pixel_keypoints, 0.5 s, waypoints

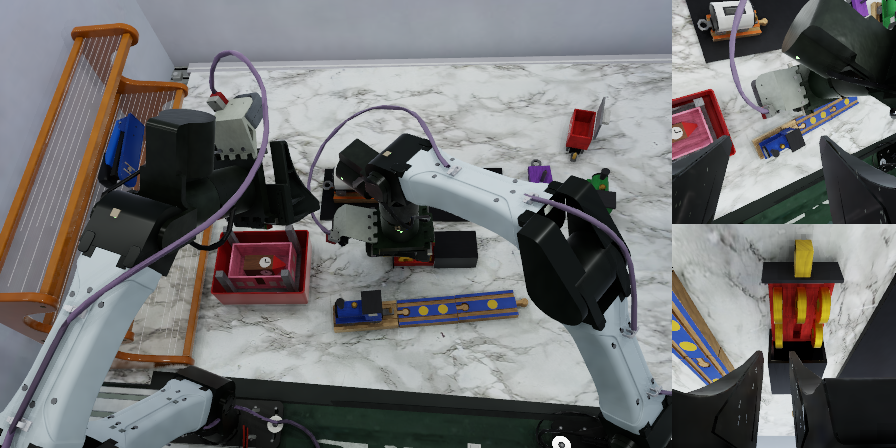R 146 46 899, 13 50 86, 2 -87 50, 22. L -62 -31 729, 58 -25 77, 80 4 -59, 70. Camera 865, -12 -50 -86

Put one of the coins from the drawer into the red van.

R586494514584559517583530513 L389499500482467498430466502
